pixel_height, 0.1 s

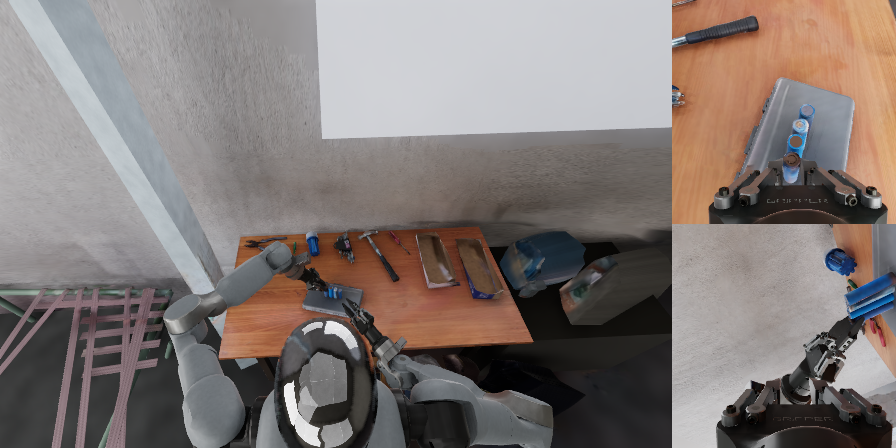R 32 1057 538, -62 -11 78, -40 90 -19, 29. L -49 1161 657, 57 82 5, 7 1 -100, 18. Camera 1256, 0 75 66, 100 1 0

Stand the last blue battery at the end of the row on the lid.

R347303199500500500501 L326288095500500500513
